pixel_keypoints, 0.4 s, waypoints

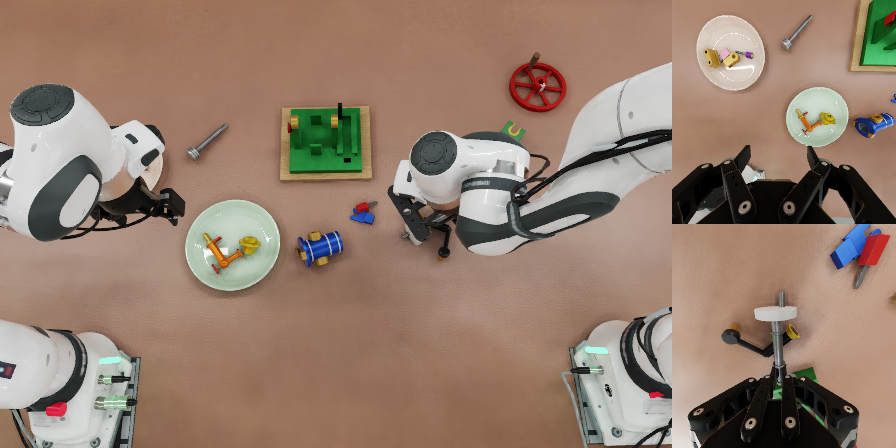R 245 -27 1067, 28 22 93, -48 -81 33, 12. L -331 -3 900, 2 38 92, 100 -4 0, 88. Camera 1039, -2 -33 -94

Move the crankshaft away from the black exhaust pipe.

R616444453622475460617464456 L289454500346496500286499500
